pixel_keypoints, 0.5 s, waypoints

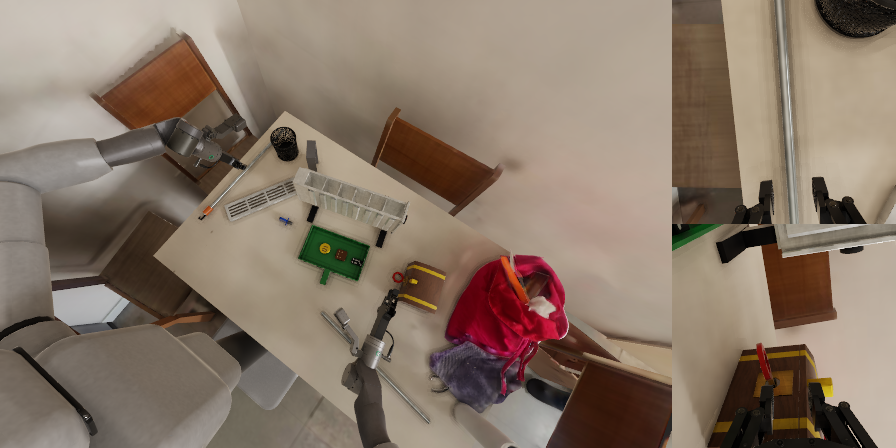R 174 210 771, 44 -83 34, 15 -31 -94, 27. L -340 -213 898, 19 1 98, 80 57 -16, 30. Camera 871, 0 -27 -96

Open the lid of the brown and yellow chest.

R541676431550613444563615432 L383396500409415501400405499
